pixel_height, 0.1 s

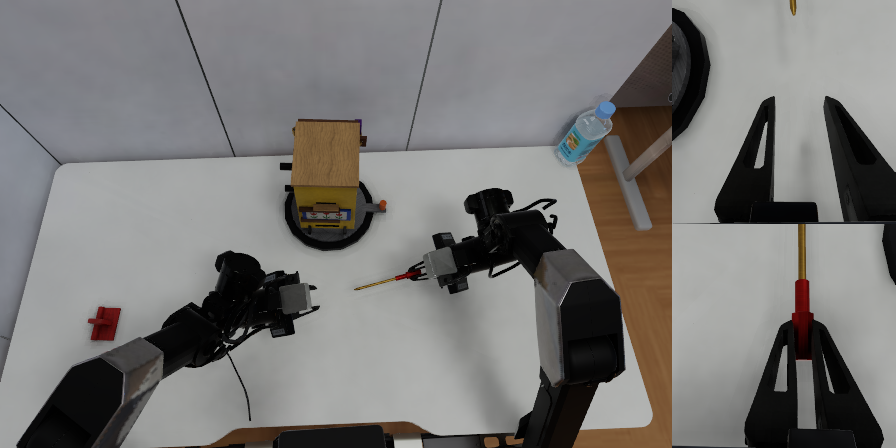R 144 807 275, -75 67 -4, -25 -23 94, 13. L -51 803 225, 75 60 30, 19 23 -95, 32. Camera 879, -1 91 42, 100 1 0

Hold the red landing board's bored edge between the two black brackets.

R418260070492510501487 L290299078498500510501
